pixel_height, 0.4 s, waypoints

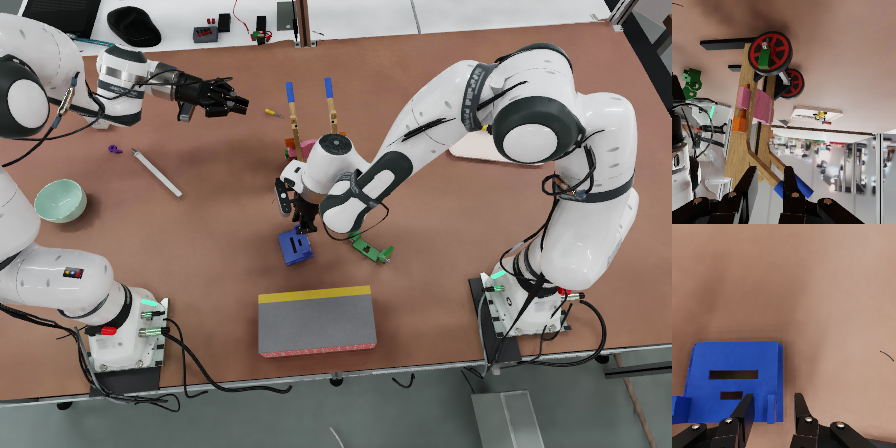R -119 1004 463, -32 94 -10, -32 -1 95, 37. L -267 829 743, 93 34 -11, 8 10 99, 25. Camera 1050, -1 91 42, 100 1 0

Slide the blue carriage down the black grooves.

R299225044500500500501 L243106222501500500500
